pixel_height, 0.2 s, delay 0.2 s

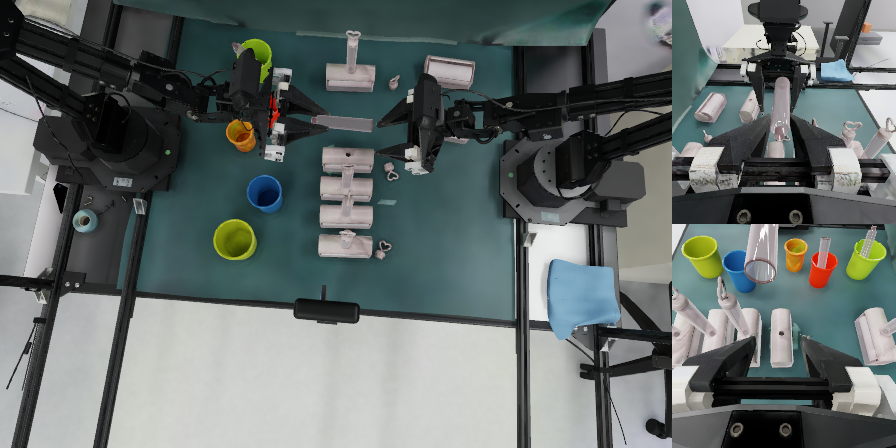R 95 736 317, -82 56 7, 7 -3 100, 50. L -17 656 314, 98 18 -6, -6 -1 -100, 19. Camera 901, 1 98 20, 100 -1 0

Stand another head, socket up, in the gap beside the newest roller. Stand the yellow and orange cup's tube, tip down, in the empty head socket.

R391129219501500537499 L323118256500499497481
